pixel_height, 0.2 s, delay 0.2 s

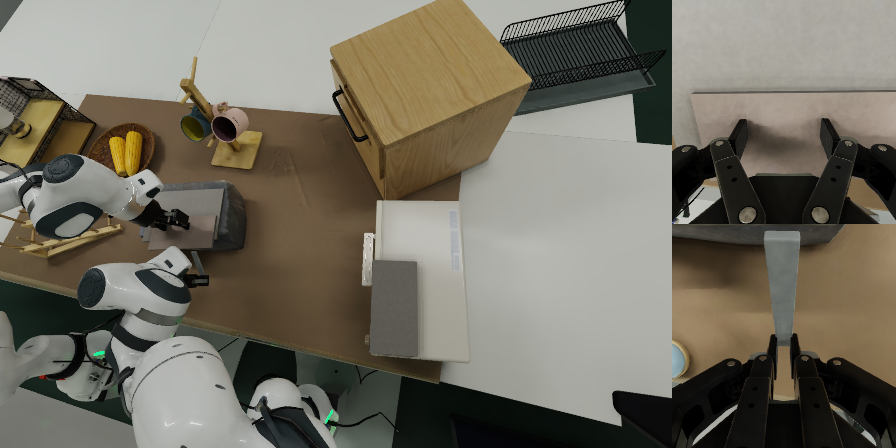R -502 818 151, 0 98 21, 100 0 -1, 14. L -586 784 302, 1 100 0, 100 -1 -1, 71. Camera 921, -14 93 34, 99 15 0

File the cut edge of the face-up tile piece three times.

R180277095508501500486 L178227132499500501499
